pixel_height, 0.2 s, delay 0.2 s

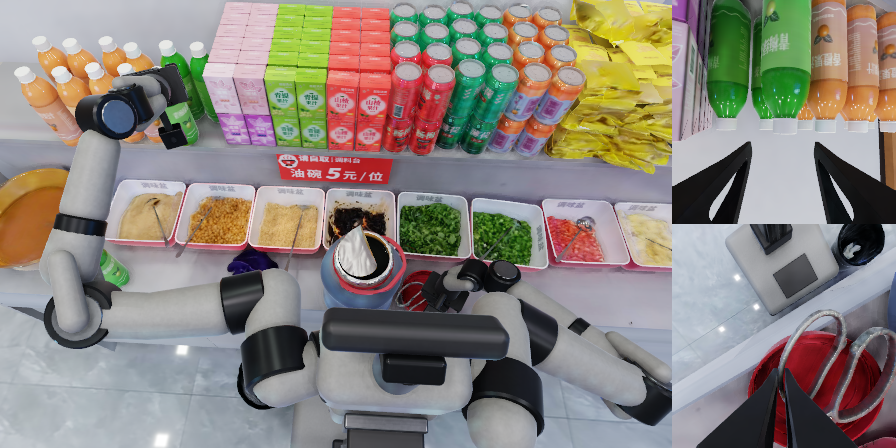R 256 999 310, -13 97 -18, -82 0 57, 6. L -354 558 633, -30 52 80, -94 1 -35, 55. Camera 1042, 0 87 49, 100 0 0

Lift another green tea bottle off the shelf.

R435308041500501499494 L156079490501500502501
